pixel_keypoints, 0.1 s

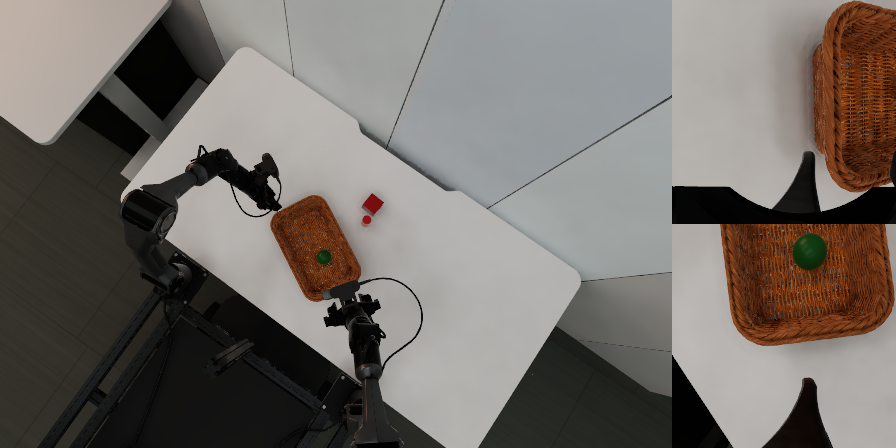R 32 209 1205, -11 -19 98, 95 -31 5, 64. L -180 -68 1310, 52 39 76, 40 68 -62, 49. Camera 1403, 0 -15 -99

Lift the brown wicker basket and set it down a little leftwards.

R519643500496625500528608500 L407438494438480492431455496
